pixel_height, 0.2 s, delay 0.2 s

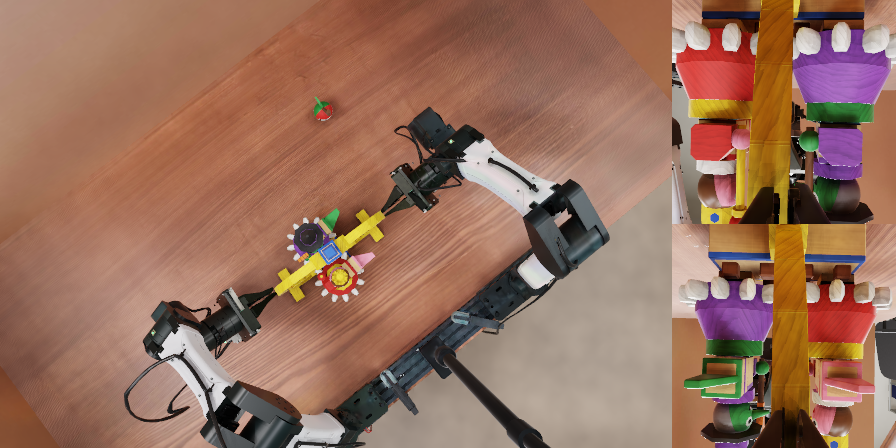R 101 1135 131, -69 47 -55, 62 -1 -78, 5. L -131 1130 -33, 74 44 51, -57 1 82, 5. Camera 1273, 0 100 9, 100 0 0

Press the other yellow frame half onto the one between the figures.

R383219156495496509501 L279292152502501496499
